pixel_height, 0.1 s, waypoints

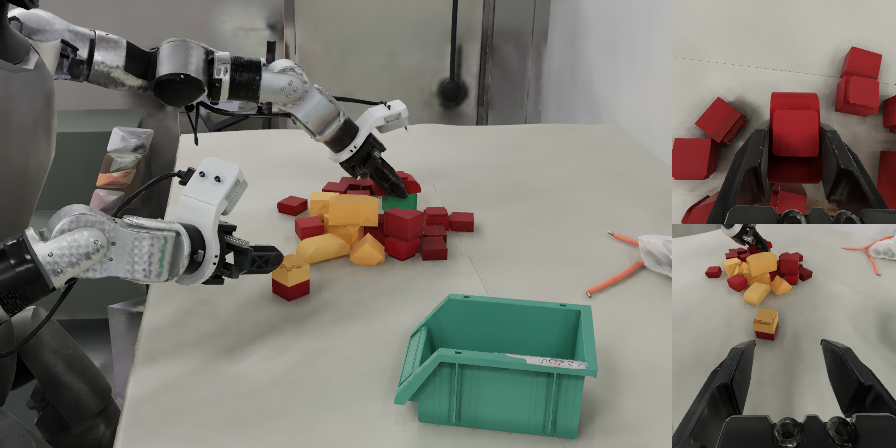R -87 420 903, 53 38 76, 81 1 -58, 51. L 87 480 1252, 68 72 13, 19 -1 -98, 31. Camera 516, 0 39 92, 100 0 0

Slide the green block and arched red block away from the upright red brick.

R253254097499500501501 L398189034501500501469
